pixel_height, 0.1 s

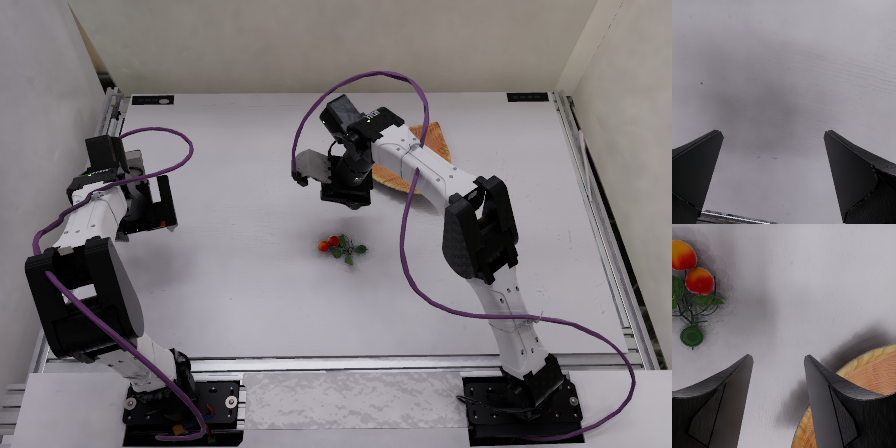R 28 876 584, -31 95 9, -4 -11 99, 43. L -383 871 504, -13 91 40, 96 2 27, 87. Camera 963, 0 86 51, 100 1 0

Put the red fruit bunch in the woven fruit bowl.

R341212091493485492501 L147229092
